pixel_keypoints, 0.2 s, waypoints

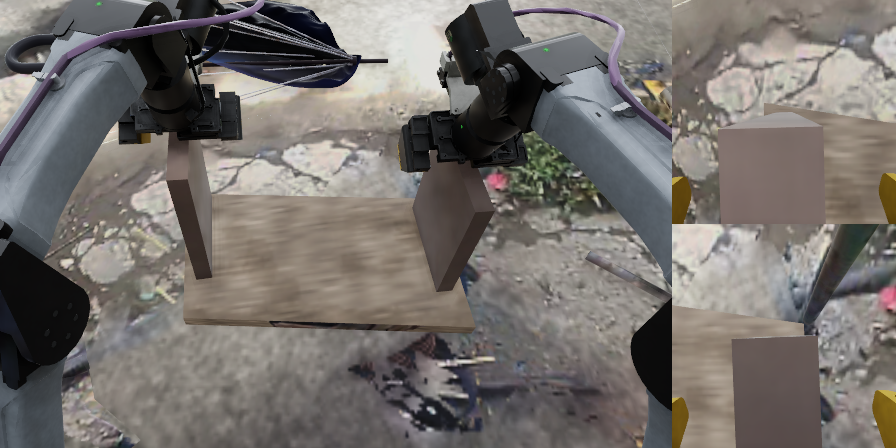R 152 -90 681, -12 17 98, 99 -8 13, 93. L -200 -122 682, -13 18 98, 99 -6 14, 93. Camera 704, -2 -55 -83

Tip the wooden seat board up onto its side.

L333306495394361496306365496
